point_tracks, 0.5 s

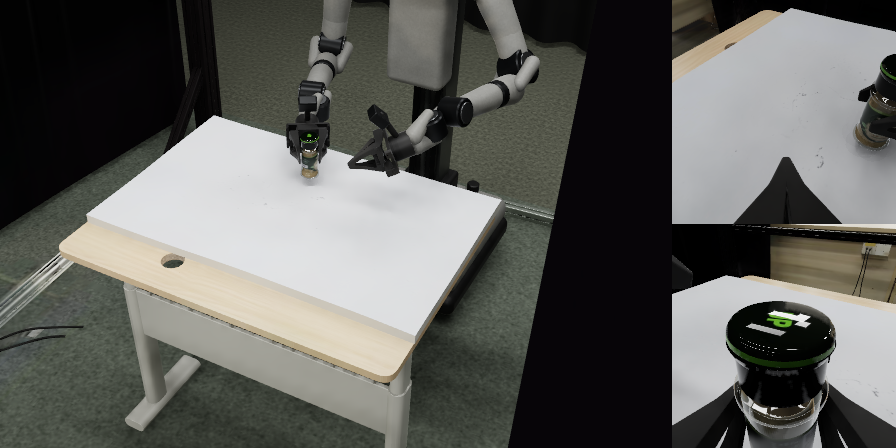R -60 -149 1905, 7 70 -71, -100 3 -6, 41. L 37 -130 1811, -93 34 16, -8 -60 80, 0. Camera 1111, 0 -80 -60
0: (307.3, 125.8, 1.990)
1: (323.0, 158.0, 1.907)
2: (296.3, 158.8, 1.903)
10: (405.3, 144.6, 1.791)
11: (352.8, 161.7, 1.819)
12: (353.7, 166.7, 1.803)

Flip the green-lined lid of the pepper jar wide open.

0: (291.5, 139.4, 1.933)
1: (309.4, 172.1, 1.852)
2: (286.9, 174.1, 1.845)
10: (384.0, 149.3, 1.799)
11: (332.0, 166.6, 1.826)
12: (332.9, 171.7, 1.810)
